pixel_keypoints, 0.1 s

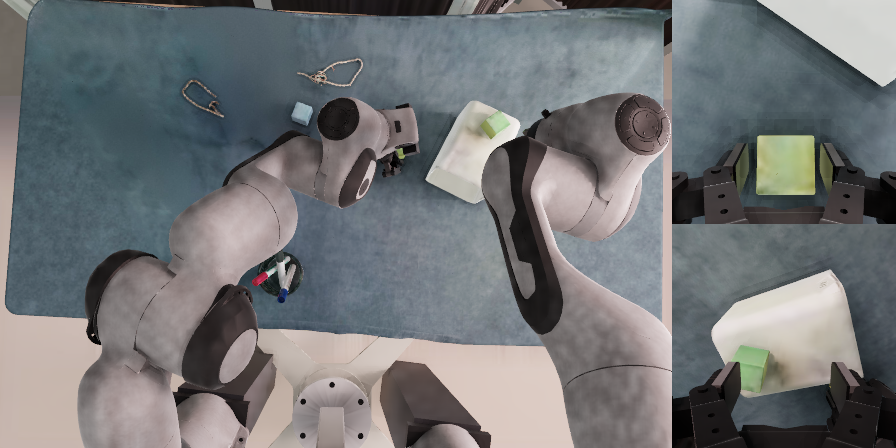R 310 -130 938, -10 -6 99, -71 71 -3, 58. L 125 -159 1159, 37 2 93, 15 98 -8, 48. Camera 1170, 0 -8 -100

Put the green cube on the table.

R714358513694348511664390511 L542375500561416500556362500
